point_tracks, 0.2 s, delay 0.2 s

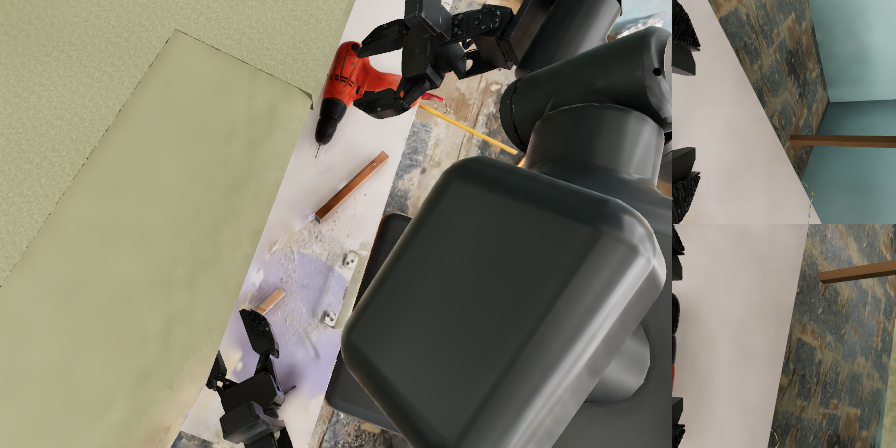R 28 -253 717, -81 3 59, 8 -98 16, 82. L -186 166 687, -45 -74 49, 88 -45 13, 55. Camera 845, 0 -20 -98
0: (414.4, 62.5, 0.646)
1: (349.5, 107.7, 0.708)
2: (354.0, 53.9, 0.725)
10: (250.5, 389.5, 0.627)
11: (246.1, 311.8, 0.691)
12: (205.4, 333.0, 0.682)

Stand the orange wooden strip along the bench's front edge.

10: (254.5, 363.9, 0.651)
11: (269.6, 291.4, 0.719)
12: (227.1, 299.7, 0.713)
